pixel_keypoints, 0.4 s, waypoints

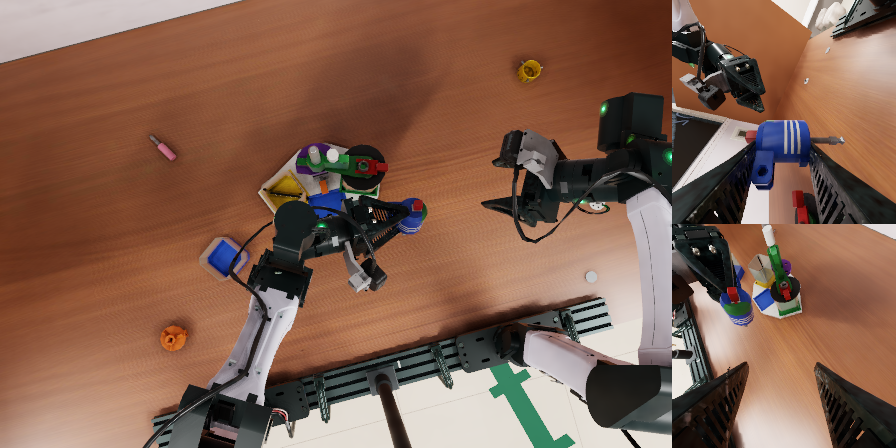R 245 -62 696, -68 -3 74, 32 -91 26, 69. L 99 -6 722, 96 -21 17, -6 45 89, 52. Camera 888, 0 -4 -100

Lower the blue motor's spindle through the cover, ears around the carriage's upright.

R680433472600509453597419462 L465529478537509466542493471
